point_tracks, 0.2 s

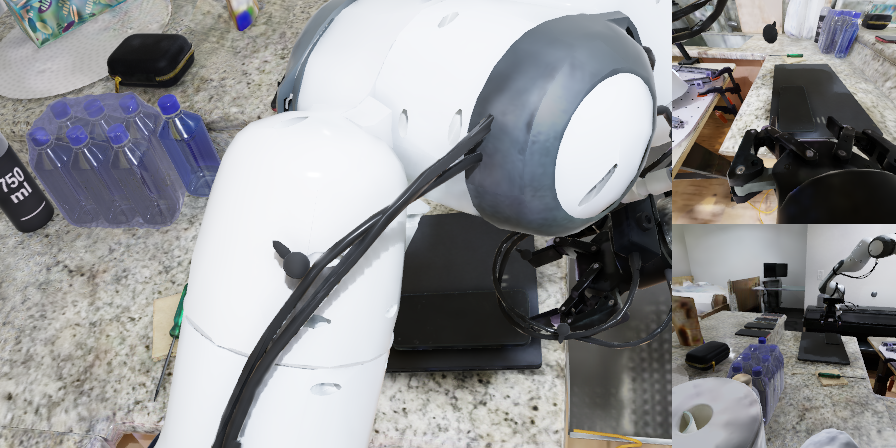R 223 79 883, -74 38 56, 13 -73 67, 88. Camera 789, -24 -68 -69
0: (630.1, 255.9, 0.817)
1: (532.2, 331.7, 0.847)
2: (528.9, 257.6, 0.920)

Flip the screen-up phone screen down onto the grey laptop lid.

0: (629.1, 258.3, 0.816)
1: (531.1, 334.1, 0.847)
2: (527.9, 259.9, 0.919)
